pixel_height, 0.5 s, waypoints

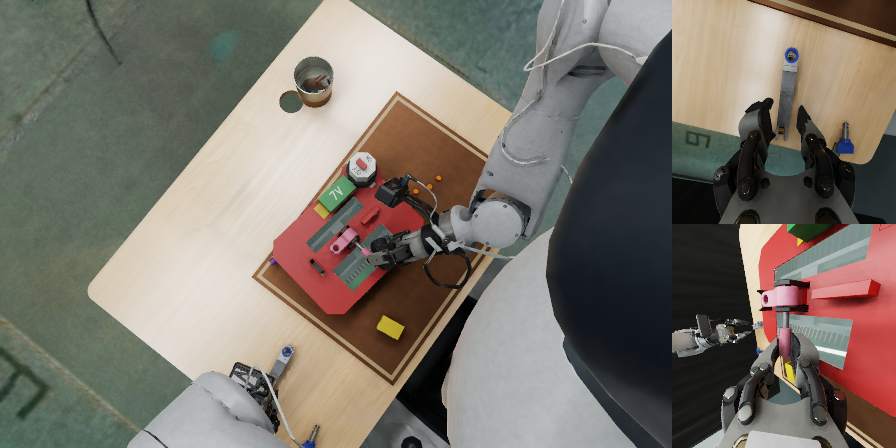R 68 1018 118, -80 56 -19, 45 78 43, 15. L -129 1055 -121, 20 83 52, 93 -1 -36, 29. Camera 1109, 0 98 17, 100 0 0

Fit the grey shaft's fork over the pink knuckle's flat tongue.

R374258091500500500485 L260400050502517502499
